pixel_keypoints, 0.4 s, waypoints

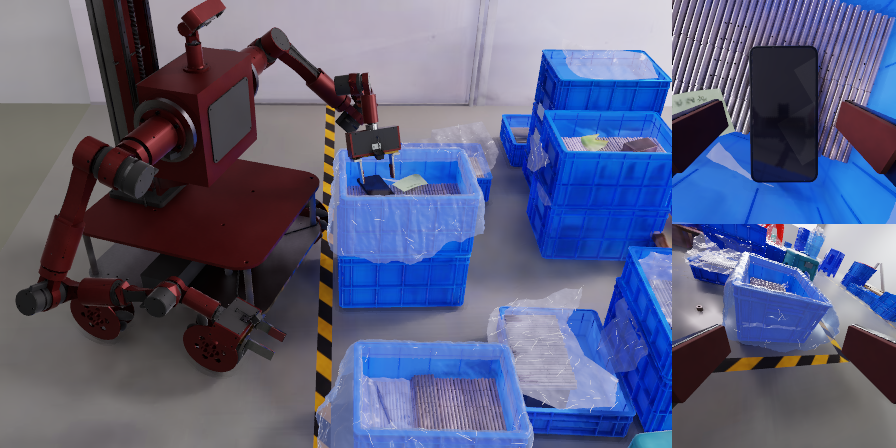R -152 297 1699, 87 48 -5, -21 28 -94, 92. L 128 -147 2127, 13 97 22, -95 19 -26, 92. Camera 1463, 0 -83 -56

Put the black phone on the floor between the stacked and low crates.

L536386508523448508557439508
